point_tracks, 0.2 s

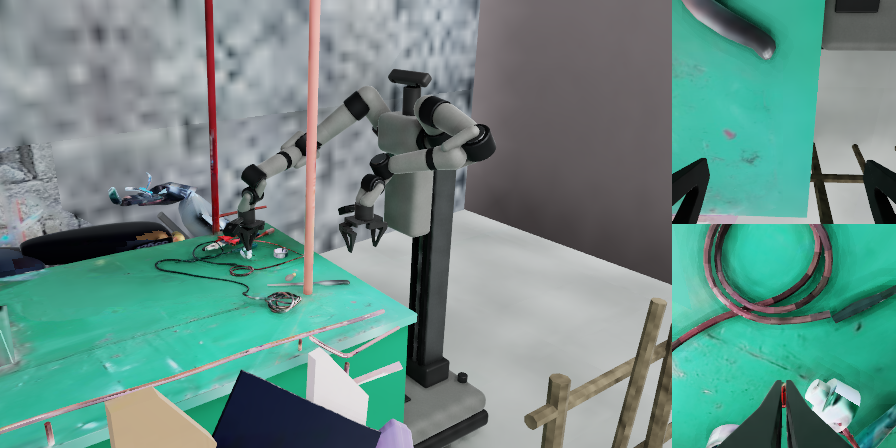R -293 77 1977, 1 94 33, -90 -14 41, 2. L 81 66 1788, -2 94 33, 83 -17 53, 89. Camera 817, 0 -94 -34
0: (246.4, 213.1, 1.937)
1: (251.3, 247.7, 1.972)
2: (245.7, 246.6, 1.981)
10: (364.3, 208.0, 1.748)
11: (377.0, 242.5, 1.817)
12: (347.9, 249.2, 1.759)

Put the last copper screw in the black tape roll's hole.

0: (247.8, 212.7, 1.940)
1: (252.3, 247.2, 1.976)
2: (247.2, 246.3, 1.984)
10: (365.0, 208.7, 1.749)
11: (377.7, 243.1, 1.818)
12: (348.6, 249.8, 1.760)
